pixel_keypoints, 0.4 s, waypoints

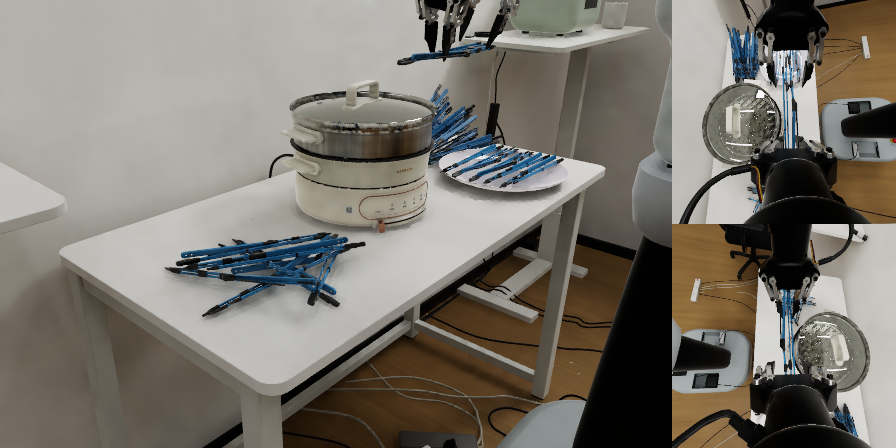R 246 -328 1065, -34 91 26, -72 -42 54, 55. L 171 -283 995, 6 74 67, 74 42 -52, 23. Camera 483, 0 -92 -40

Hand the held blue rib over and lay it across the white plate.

R660130488652232488613215491 L609132500610235506600230495
